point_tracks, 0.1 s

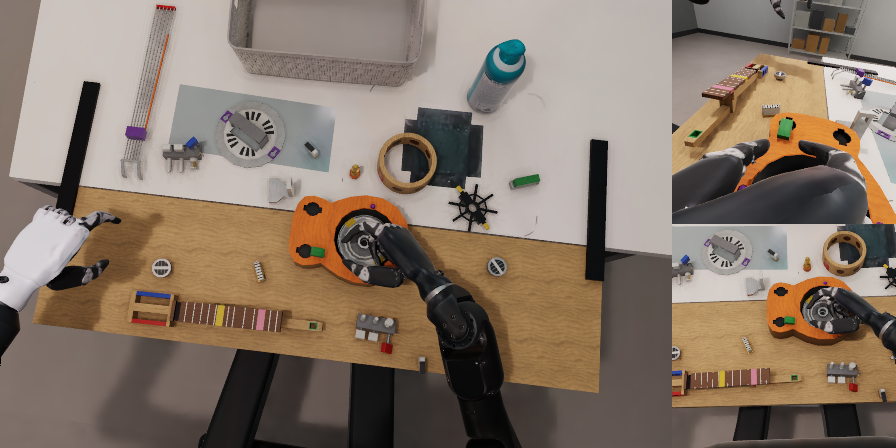R 16 44 964, -95 7 30, -5 -99 9, 25, tips -17 93 168, -16 144 177, -33 104 137, -39 104 115, -53 104 115. L -341 31 875, 64 15 76, 40 -90 -16, 60, tips 41 96 150, 42 176 145, 50 116 106, 63 116 91, 86 113 82. Camera 1038, 0 -20 -98
0: (418.7, 246.5, 0.928)
1: (346.5, 265.0, 0.962)
2: (345.1, 237.3, 0.966)
3: (-0.017, 0.093, 0.168)
4: (-0.016, 0.144, 0.177)
5: (-0.033, 0.104, 0.137)
6: (-0.039, 0.104, 0.115)
7: (-0.053, 0.104, 0.115)
10: (22.3, 234.0, 0.784)
11: (115.6, 220.7, 0.869)
12: (97.3, 269.0, 0.882)
13: (0.041, 0.096, 0.150)
14: (0.042, 0.176, 0.145)
15: (0.050, 0.116, 0.106)
16: (0.063, 0.116, 0.091)
17: (0.086, 0.113, 0.082)

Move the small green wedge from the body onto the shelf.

0: (413.8, 244.0, 0.931)
1: (343.0, 265.4, 0.966)
2: (340.7, 236.6, 0.971)
10: (23.8, 228.5, 0.780)
11: (115.6, 217.5, 0.869)
12: (95.1, 265.6, 0.880)
